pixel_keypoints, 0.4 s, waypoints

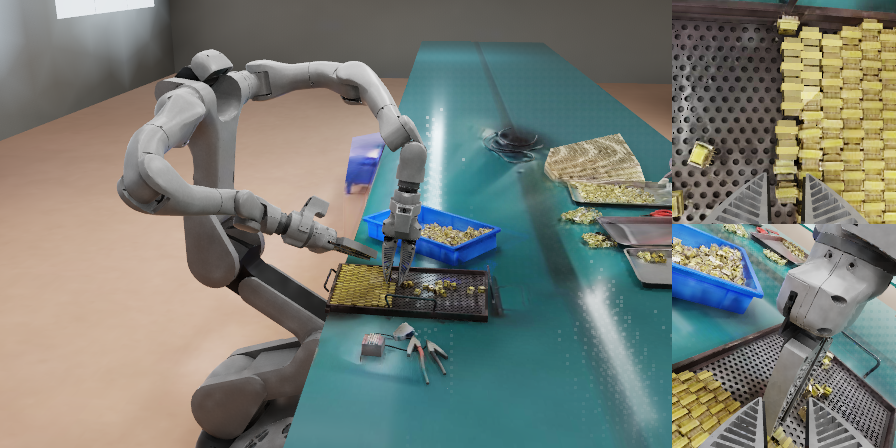R 86 80 1841, 89 33 33, 39 -15 -91, 29. L 154 146 1870, -14 97 20, -98 -16 10, 24. Camera 815, 0 -94 -34

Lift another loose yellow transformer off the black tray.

R492524500528547502538544498 L564514499551576499564579499
